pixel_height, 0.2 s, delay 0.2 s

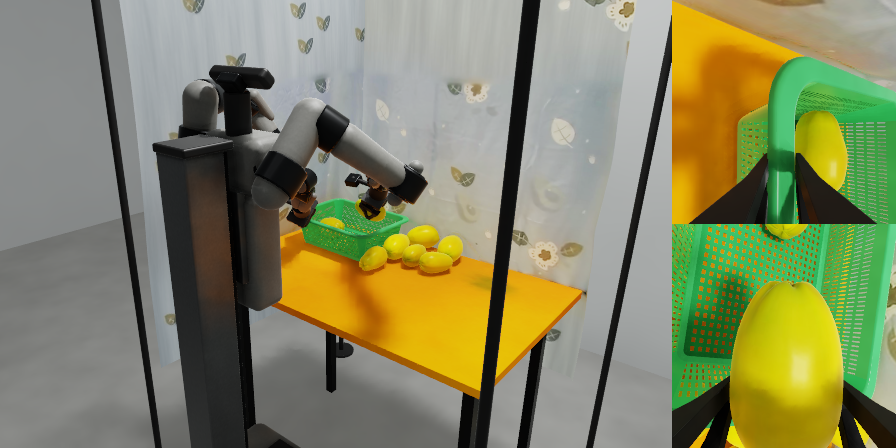R 119 556 1651, -11 81 58, 51 -46 73, 61. L -107 616 1736, 3 62 79, 48 -70 53, 16. Camera 720, 0 34 94, 100 0 0

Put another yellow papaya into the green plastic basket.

R364211150508516510495 L305219104500500500494
